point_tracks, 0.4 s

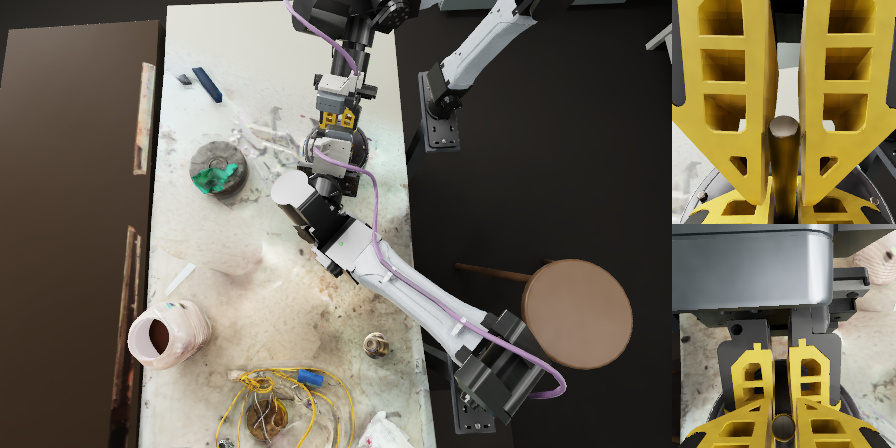R 1 -151 634, -19 91 38, -97 -22 4, 8. L 1 -144 667, 17 -87 47, 98 18 -3, 7. Camera 854, 0 -20 -98
0: (351.3, 58.0, 0.589)
1: (344.6, 136.2, 0.634)
2: (328.7, 132.8, 0.635)
10: (323.9, 199.2, 0.610)
11: (344.2, 144.0, 0.666)
12: (329.0, 141.3, 0.667)

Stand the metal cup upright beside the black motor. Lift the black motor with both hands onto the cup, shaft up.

0: (349.9, 58.8, 0.609)
1: (343.3, 133.9, 0.657)
2: (332.1, 131.7, 0.658)
10: (327.7, 192.3, 0.632)
11: (342.0, 140.8, 0.694)
12: (331.2, 139.6, 0.695)
